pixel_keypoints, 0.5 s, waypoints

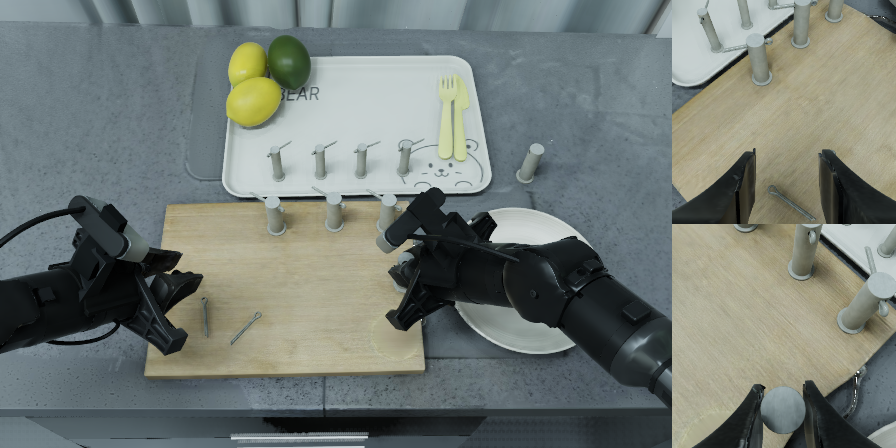R 79 49 688, -45 3 89, 65 -67 35, 19. L -160 50 628, 54 -11 84, 70 61 -36, 29. Camera 705, -1 -51 -86

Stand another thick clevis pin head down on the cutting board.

R631582527558583525569565516 L243609500361597499331548501
